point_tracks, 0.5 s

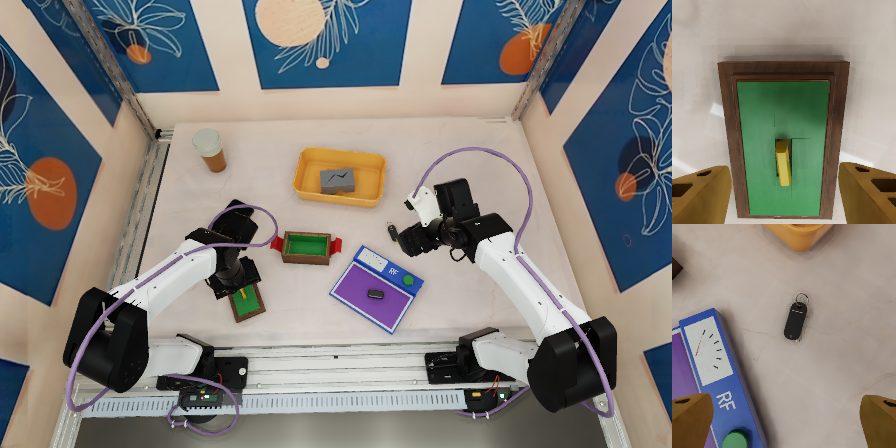R 191 18 924, -29 1 96, 84 -47 26, 74. L -236 149 969, -3 42 91, 91 -37 20, 56. Camera 961, -2 -51 -86
0: (447.3, 232.2, 0.809)
1: (402.2, 241.5, 0.912)
2: (434.1, 222.3, 0.936)
10: (228.6, 269.5, 0.861)
11: (254.0, 279.1, 0.977)
12: (224.3, 291.6, 0.962)

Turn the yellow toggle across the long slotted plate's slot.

0: (447.2, 232.2, 0.809)
1: (402.0, 241.6, 0.911)
2: (434.2, 222.2, 0.936)
10: (229.4, 272.0, 0.878)
11: (253.7, 286.1, 0.988)
12: (229.6, 296.8, 0.976)
